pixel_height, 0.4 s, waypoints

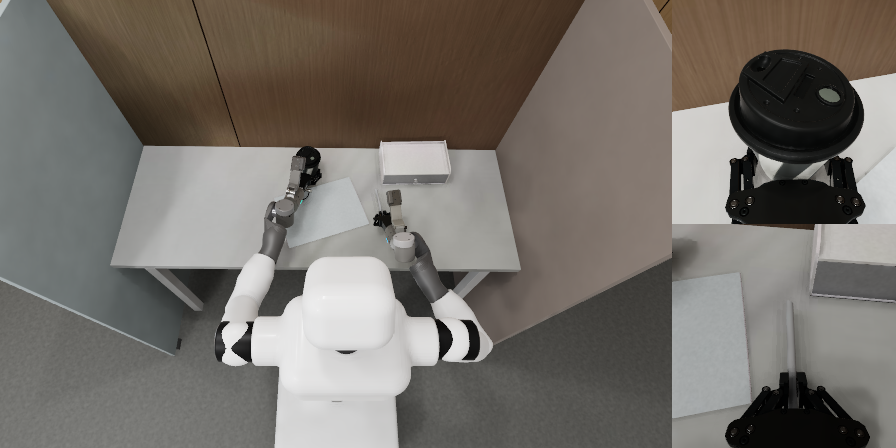R 176 1213 660, -13 61 78, 99 1 16, 9. L -86 1214 843, 25 35 90, 96 0 -27, 67. Camera 1250, 1 89 45, 100 -1 0

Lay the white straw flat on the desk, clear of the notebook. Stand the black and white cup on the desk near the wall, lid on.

R394220021500501499494 L312162022500501500499
